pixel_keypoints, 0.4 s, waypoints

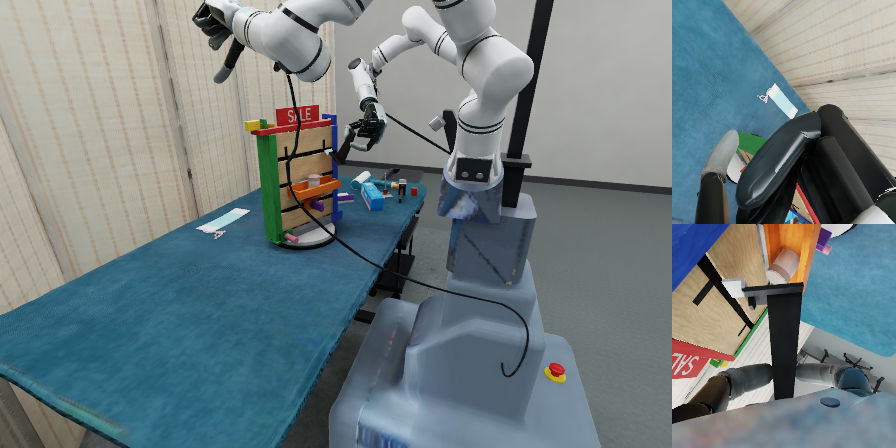R 36 -233 973, -79 56 -23, 61 72 -33, 18, tips -2 97 118, -15 113 148, -15 87 76, -34 79 72, -51 80 66. L -236 -321 684, -48 46 74, -22 -89 41, 85, tips 6 72 142, 17 148 151, 21 87 84, 37 78 73, 54 80 67. Camera 486, -1 -92 -40

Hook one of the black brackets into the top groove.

R543346508508375506512381512t500500500 L397173499379229502383287498t500500500i500500500r500500500
